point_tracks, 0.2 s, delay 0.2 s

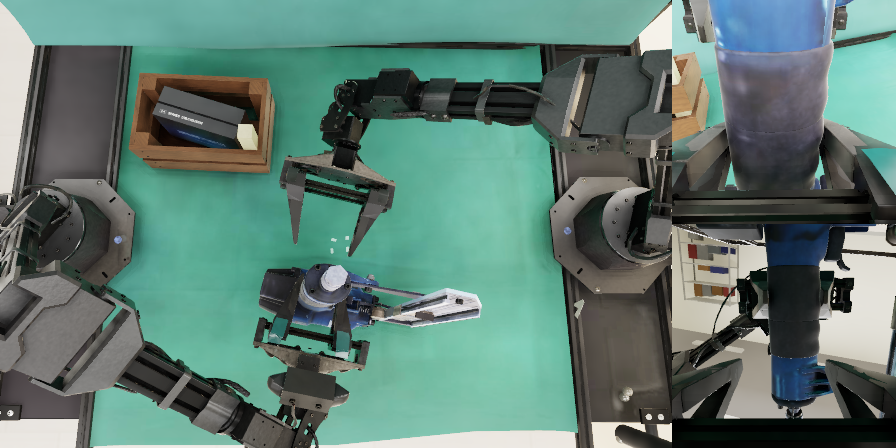R -16 24 587, -22 97 -13, 97 23 6, 68. L -22 87 621, 21 -94 26, 97 23 7, 49. Camera 781, 1 -20 -98
0: (343.9, 156.2, 0.603)
1: (291.9, 234.2, 0.585)
2: (356.2, 249.2, 0.590)
10: (300.9, 374.1, 0.589)
11: (344.3, 291.5, 0.623)
12: (296.5, 280.4, 0.618)

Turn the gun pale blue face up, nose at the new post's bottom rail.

0: (346.3, 175.3, 0.600)
1: (294.0, 254.3, 0.580)
2: (359.4, 269.2, 0.586)
10: (300.9, 374.1, 0.589)
11: (329.9, 288.1, 0.622)
12: (311.1, 283.8, 0.620)
